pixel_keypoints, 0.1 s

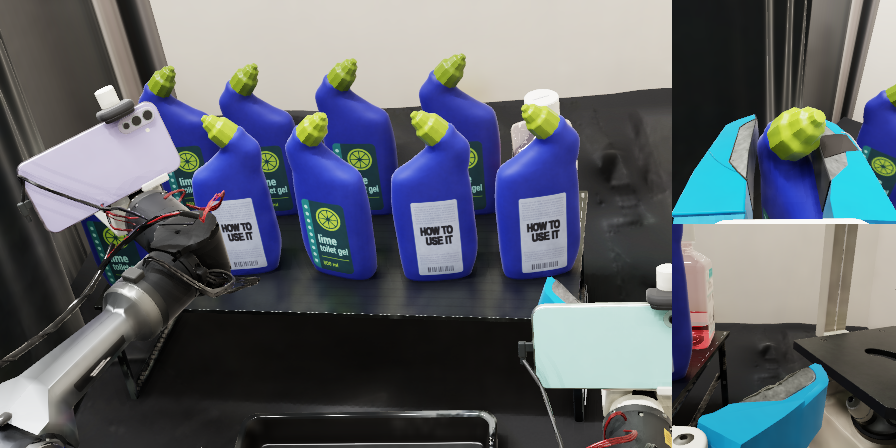R 300 61 969, 25 -59 77, 96 5 -28, 141. L -305 -78 1109, -55 -36 75, 81 -44 38, 46. Camera 883, -16 -81 -57

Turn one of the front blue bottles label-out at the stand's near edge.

R790712500 L284463509253408501237419516
